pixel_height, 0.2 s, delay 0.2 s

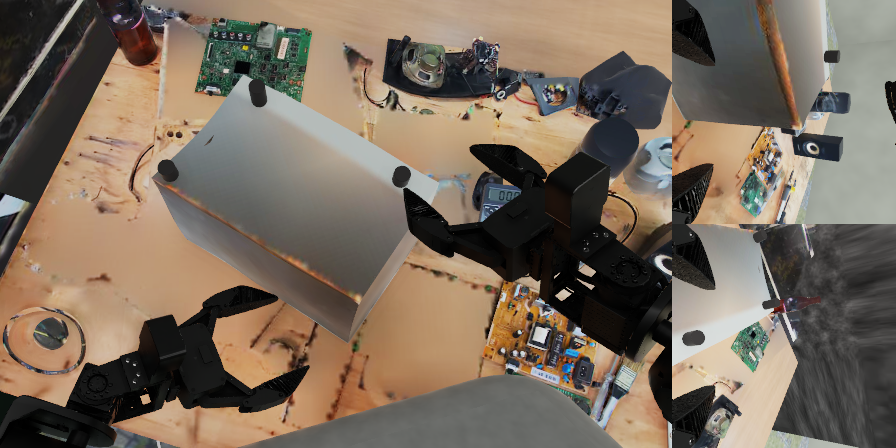R 111 675 328, -55 39 73, 81 7 58, 92. L -48 831 173, 85 37 38, 43 -6 -90, 92. Camera 975, 0 93 36, 100 0 0

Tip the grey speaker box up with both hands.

R447212294500512504501 L256308156497501499500
